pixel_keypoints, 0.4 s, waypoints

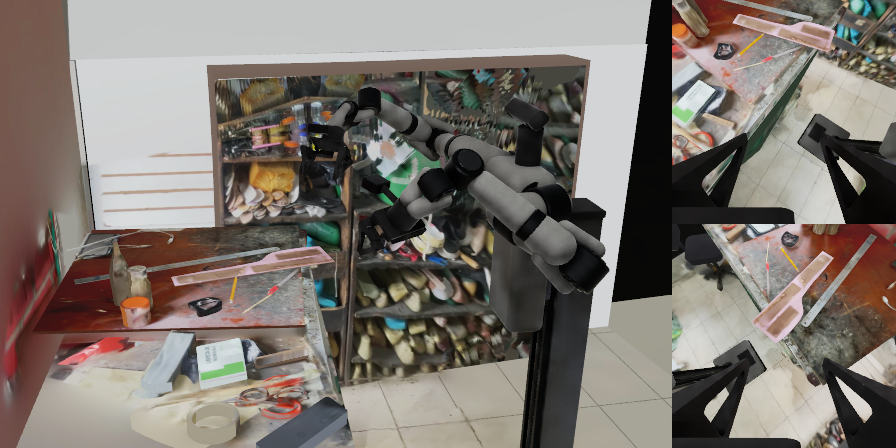R -42 -134 1986, -30 91 -27, -89 -16 43, 89. L 85 41 1510, -43 56 71, 74 -23 64, 89. Base. Camera 740, 0 -94 -34

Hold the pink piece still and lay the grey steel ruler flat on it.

R498366500502429500467421500 L571480500561520501521541499 B515513493
